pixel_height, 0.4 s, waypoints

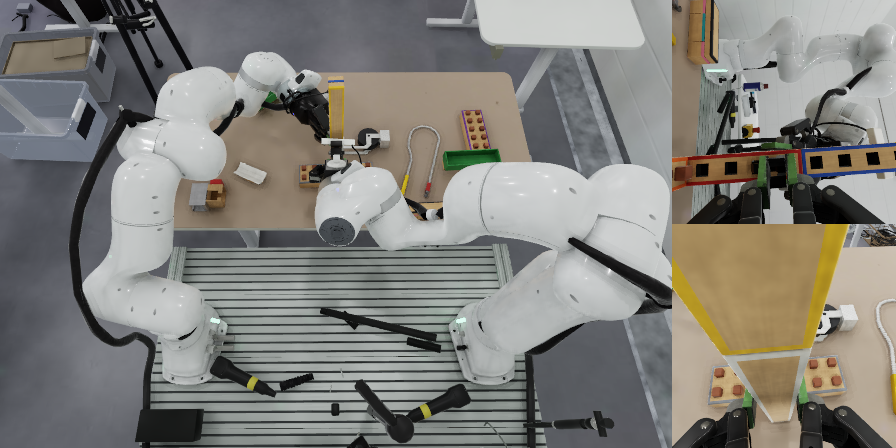R -4 884 571, -1 57 82, 100 0 1, 32. L -10 876 633, 58 1 -82, 1 -100 -1, 14. Camera 1043, -1 91 41, 100 1 0

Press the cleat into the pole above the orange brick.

R337159159500500500468 L335148166499502500486
